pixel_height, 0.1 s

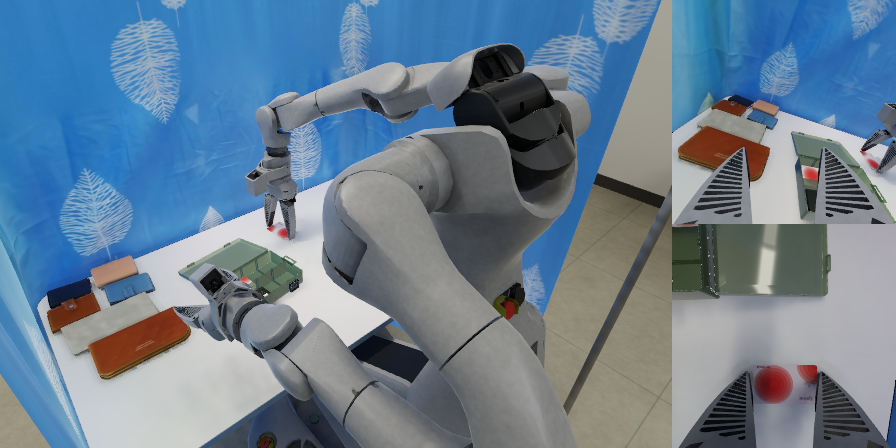R -163 742 1061, -3 100 -3, -72 0 69, 87. L -265 597 638, -59 40 70, 65 -29 70, 94. Camera 756, 0 56 83, 100 0 0

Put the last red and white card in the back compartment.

R280228015500500500501 L200292159500500500501
